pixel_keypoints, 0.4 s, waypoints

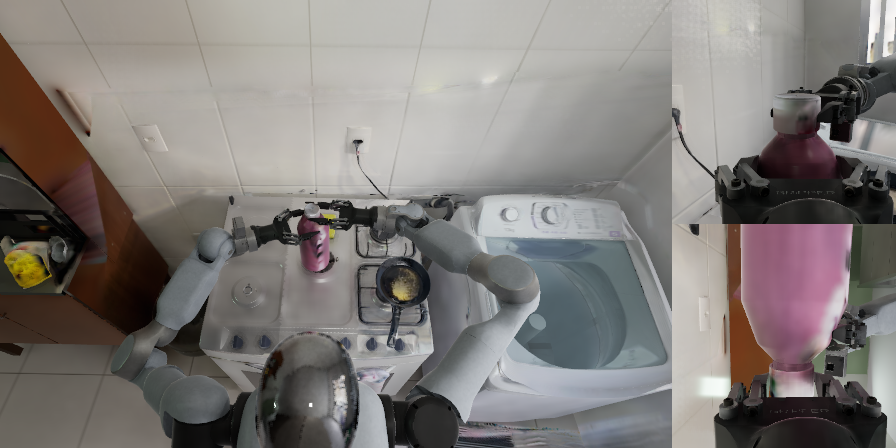R -69 -33 1101, -100 -8 1, -7 83 -55, 45. L -69 -8 1138, 92 -25 30, 37 77 -51, 81. Camera 1190, 2 -56 -83

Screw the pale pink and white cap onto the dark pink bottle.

R515507485479484493476492516 L440512500481508509475486491
